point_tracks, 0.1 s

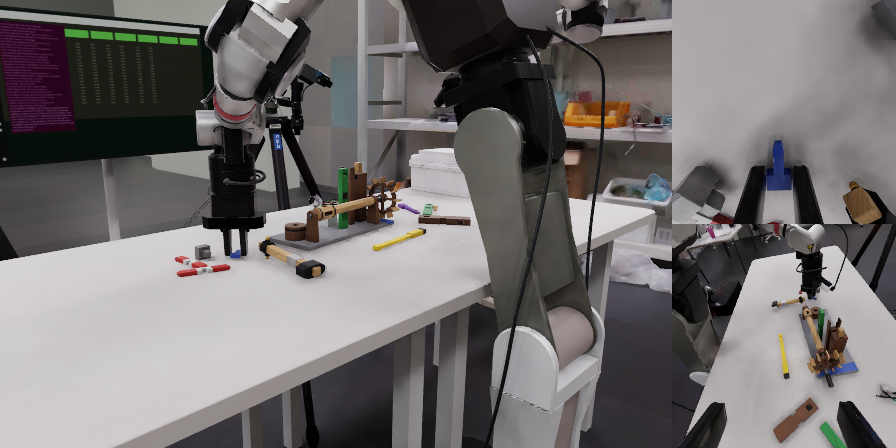R 294 -306 1311, -55 67 -50, -67 0 74, 86. L -200 51 1067, 1 97 23, 100 -1 0, 19. Camera 316, 0 -97 -24
0: (475.9, 74.0, 1.371)
1: (473.9, 95.9, 1.272)
2: (437.8, 103.4, 1.351)
10: (232.9, 190.3, 1.039)
11: (245.6, 249.4, 1.067)
12: (226.2, 249.5, 1.067)

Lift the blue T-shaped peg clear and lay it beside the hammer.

10: (233.3, 191.2, 1.040)
11: (242.7, 250.2, 1.068)
12: (229.5, 250.2, 1.068)
